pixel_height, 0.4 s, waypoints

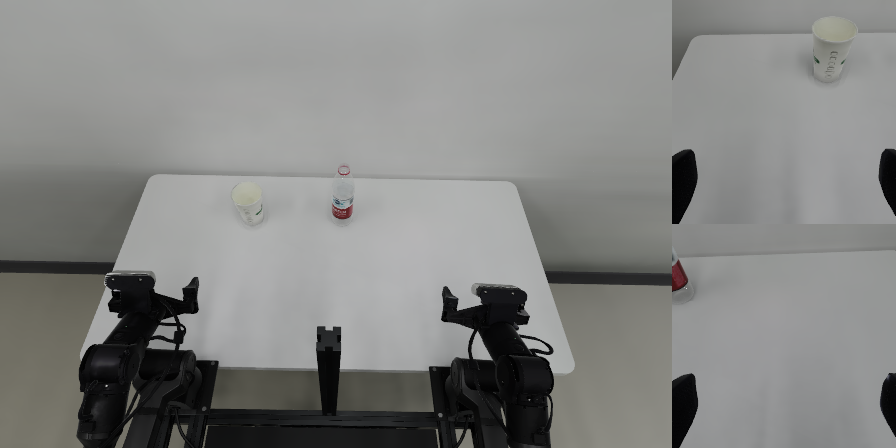R 284 704 323, -2 53 85, 100 5 -1, 100. L -327 694 337, -2 51 86, 100 3 1, 100. Camera 934, 1 82 57, 100 -1 0

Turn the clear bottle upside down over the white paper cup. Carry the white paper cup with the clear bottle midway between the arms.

R444230212516489499500 L205230198510512498500
